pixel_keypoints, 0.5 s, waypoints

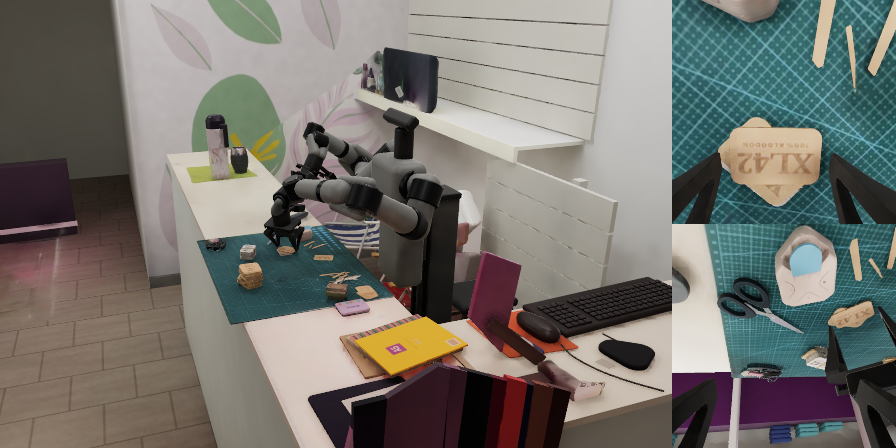R -119 -103 2086, -39 92 1, 49 22 -85, 89. L -156 69 1986, 12 83 54, 87 17 -45, 69. Camera 771, 0 -94 -34

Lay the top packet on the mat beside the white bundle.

R478405500457451502473459497 L445485500464536499439528501
